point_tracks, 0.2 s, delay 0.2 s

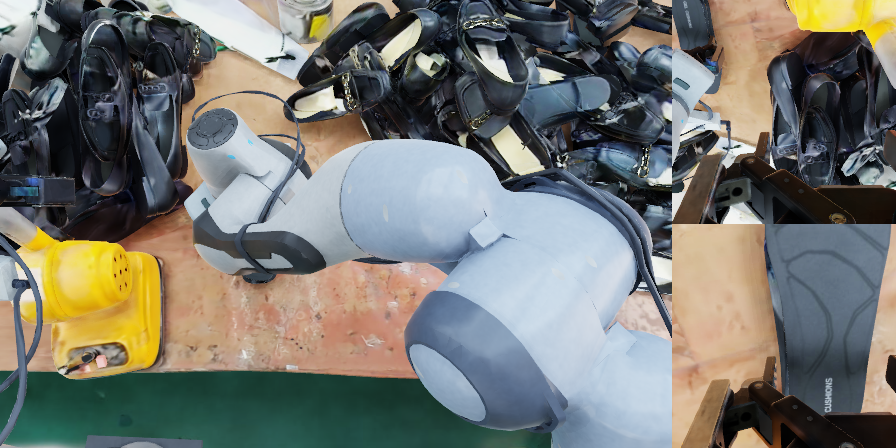R -136 17 971, 6 40 91, 99 10 -11, 84. L -370 -41 635, 2 -6 100, -100 -1 1, 87. Camera 952, 0 -40 -92
0: (249.7, 205.2, 0.861)
1: (236.7, 230.3, 0.977)
2: (290.5, 235.8, 0.965)
10: (-36.3, 190.5, 0.515)
11: (-7.7, 190.5, 0.636)
12: (78.7, 191.5, 0.634)

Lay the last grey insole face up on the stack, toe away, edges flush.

0: (242.0, 181.1, 0.780)
1: (229.1, 211.6, 0.896)
2: (287.8, 217.3, 0.884)
10: (-36.4, 190.4, 0.515)
11: (-8.0, 190.5, 0.636)
12: (78.8, 191.5, 0.634)
